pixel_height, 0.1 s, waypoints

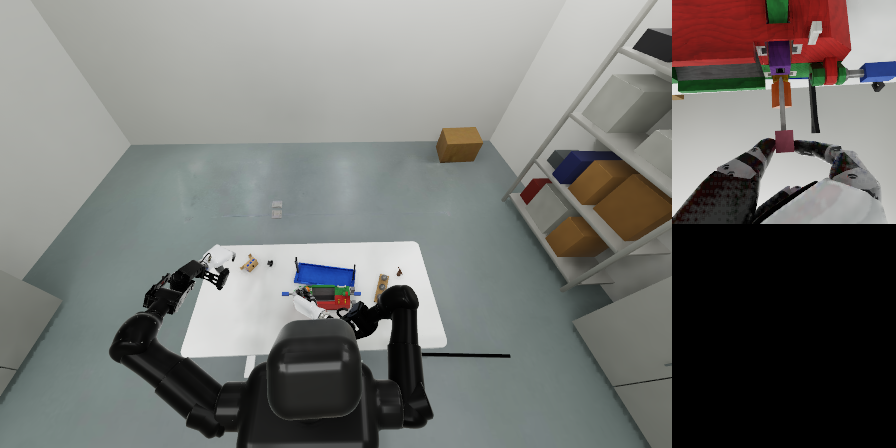R -107 1001 446, -4 52 85, -100 -5 -2, 13, tips -1 129 191, -1 165 211, -15 121 160, -37 126 155, -59 132 151. L -435 956 551, 9 98 19, 39 -21 90, 31, tips 6 103 200, 7 168 213, 18 115 159, 40 119 155, 62 123 151. Camera 1141, 1 77 63, 100 -2 0

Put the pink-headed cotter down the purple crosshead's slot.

R306293136499503499487t500500500i500500500 L231265184500500500505t500501500i500499500
